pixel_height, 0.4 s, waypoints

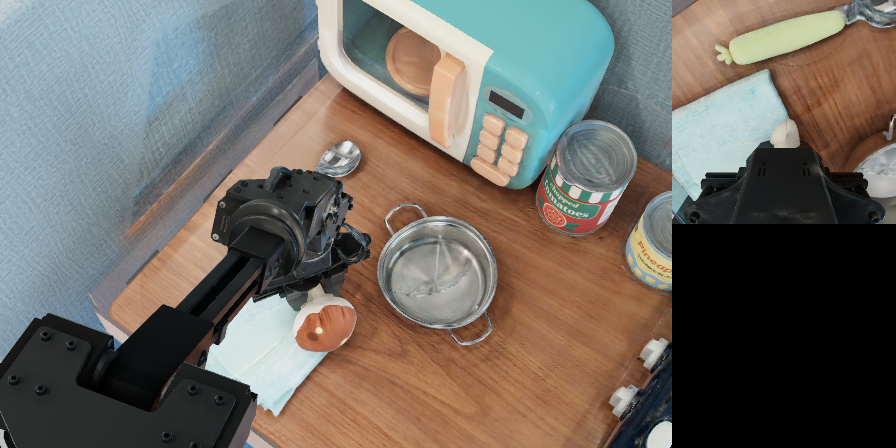R -19 742 303, 1 100 0, 92 -1 39, 19. Camera 770, 0 90 44, 100 0 0

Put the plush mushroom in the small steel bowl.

R319268064499501501498
